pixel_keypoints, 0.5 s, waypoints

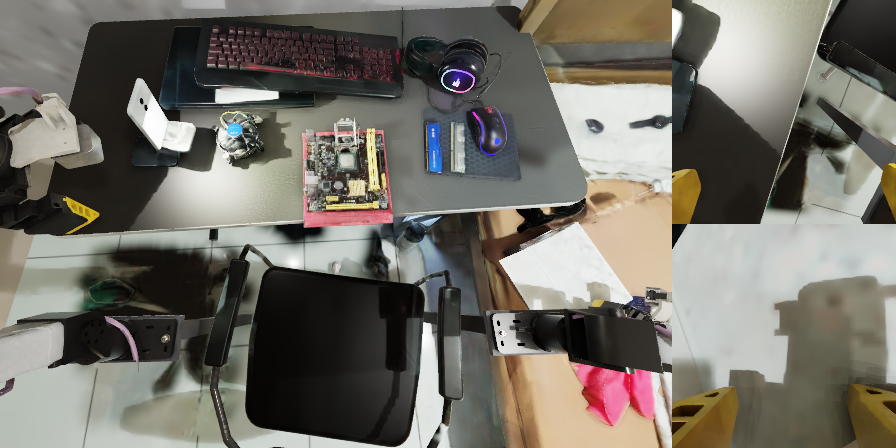R 705 217 699, -22 -33 92, 89 31 33, 58. L -369 -56 389, 21 20 96, 39 88 -27, 94. Camera 547, 1 -29 -96

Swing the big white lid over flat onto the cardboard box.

R821674517752623514767632516 L129383499254496498244394500
